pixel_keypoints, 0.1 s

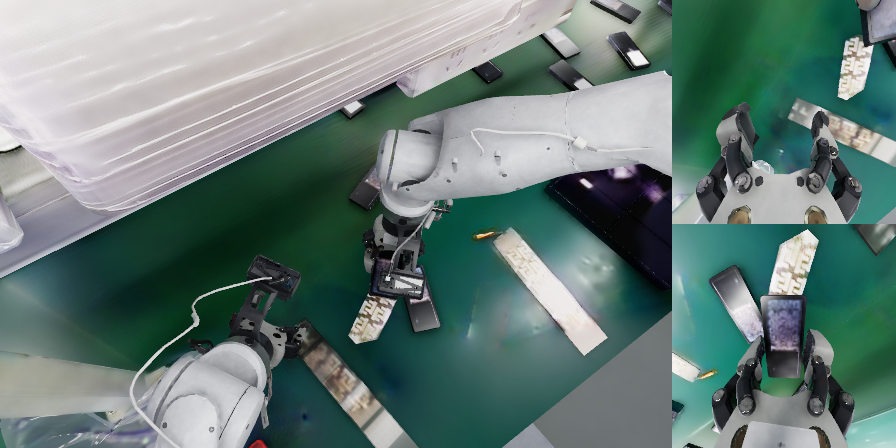R 94 77 715, -7 68 73, -98 -17 7, 55. L -92 154 645, 18 -17 97, 92 38 -10, 77. Camera 753, 0 -40 -92

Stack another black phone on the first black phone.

R577514488576580493558579486 L417690500472657500418619500
